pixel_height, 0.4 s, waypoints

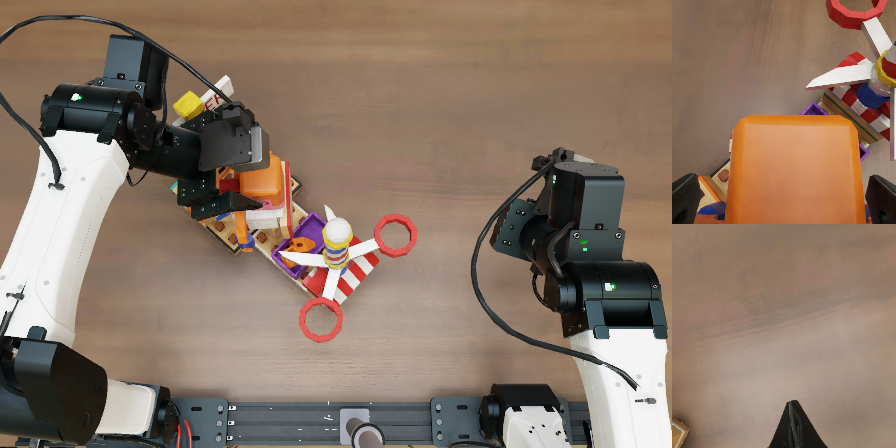R 242 696 226, -1 82 57, 95 18 -25, 0. L -101 675 274, 67 74 6, 6 3 -100, 81. Camera 896, 1 96 29, 100 -1 0

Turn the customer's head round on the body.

R519216200 L224170261503484495501
